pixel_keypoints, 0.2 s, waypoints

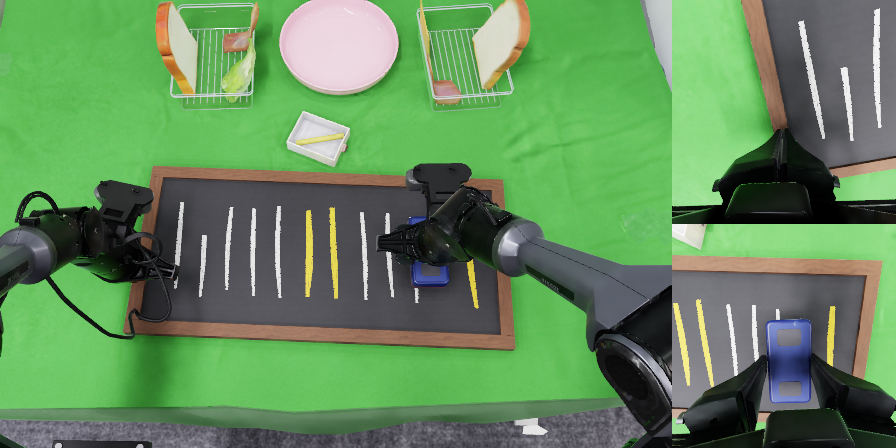R 134 35 870, -3 16 99, 100 -1 3, 52. L -292 65 885, 3 25 97, 97 21 -8, 0. Camera 871, 1 -39 -92

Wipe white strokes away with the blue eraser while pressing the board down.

R595478524570503521592503519 L270544504309572503296568503
